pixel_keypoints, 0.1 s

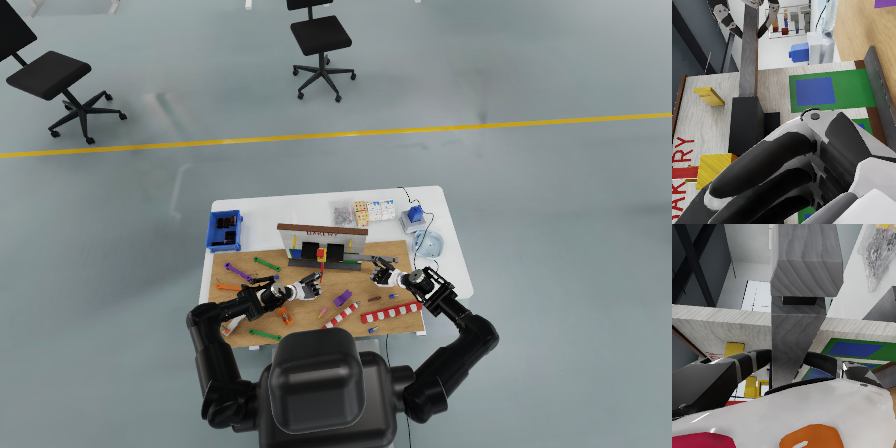R 143 136 1208, -64 -67 36, 6 43 90, 19, tips -24 124 188, -26 165 195, -32 130 140, -50 131 137, -69 135 136. L -53 198 1228, 75 -59 29, -4 40 92, 6, tips 24 133 187, 25 162 191, 33 132 138, 50 134 137, 68 137 134. Camera 1314, 0 -49 -87

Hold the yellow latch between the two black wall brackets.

R557584500536549507536552493t500500500i500500500 L464602502487573498487573507t500500500
